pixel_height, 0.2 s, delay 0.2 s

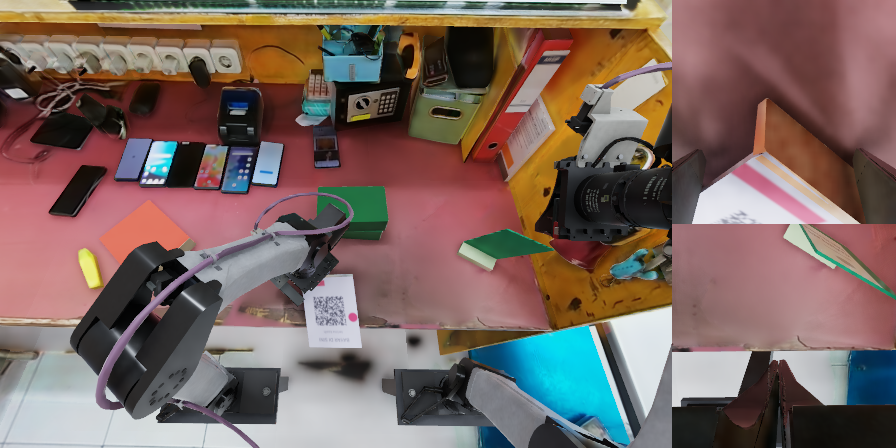R 306 383 198, 1 85 53, 100 0 -1, 0. L -53 677 188, -16 98 11, 66 2 75, 79. Camera 694, 1 89 45, 100 -1 0

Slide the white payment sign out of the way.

R542223311 L332290022503495499501
